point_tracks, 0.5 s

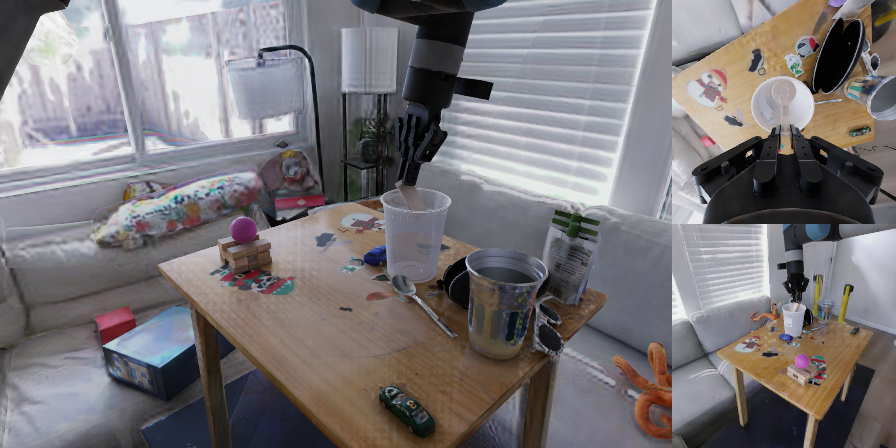R 116 -84 703, -19 93 32, 30 36 -88, 13. Camera 388, -2 -92 -39
0: (427.2, 95.5, 0.665)
1: (403.8, 169.2, 0.718)
2: (413.1, 174.6, 0.688)

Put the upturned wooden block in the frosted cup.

0: (426.4, 123.0, 0.686)
1: (405.4, 193.8, 0.733)
2: (410.8, 197.5, 0.715)
